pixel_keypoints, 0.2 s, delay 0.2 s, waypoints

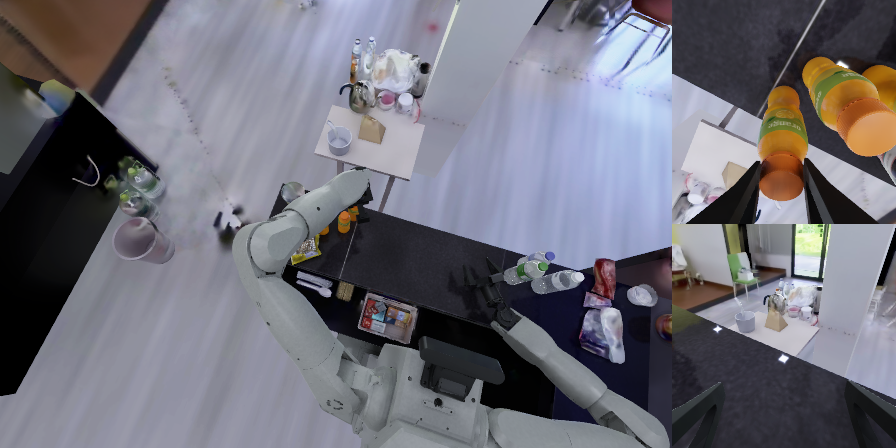R 527 150 1274, -26 -85 45, 97 -25 8, 89. L 73 -77 1262, 1 30 95, -98 20 -6, 31. Camera 1340, 0 -31 -95

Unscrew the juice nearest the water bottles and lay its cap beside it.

R654605500627564501652555500 L522448490517467491522466490
